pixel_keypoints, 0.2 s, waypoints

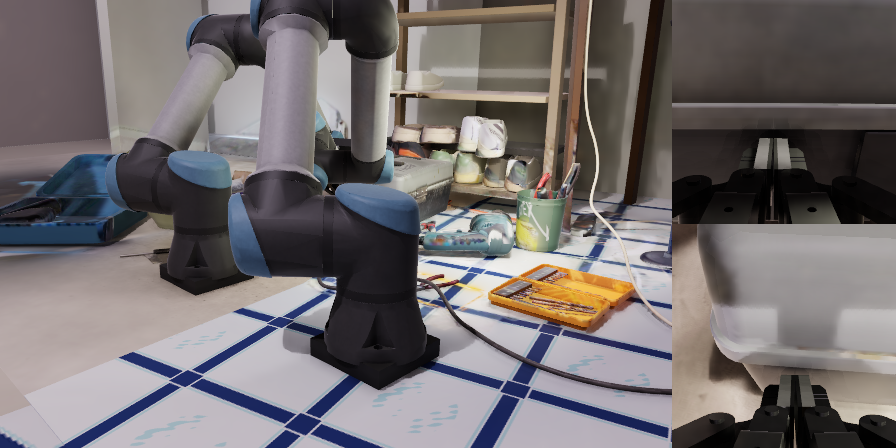R 30 -64 1528, 34 58 74, 86 13 -49, 1. L 72 -105 1682, 78 47 -41, -56 22 -80, 1. Camera 414, 0 -97 -26

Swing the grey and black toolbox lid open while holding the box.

R497419500510462499514463502 L493420500523447502525446498
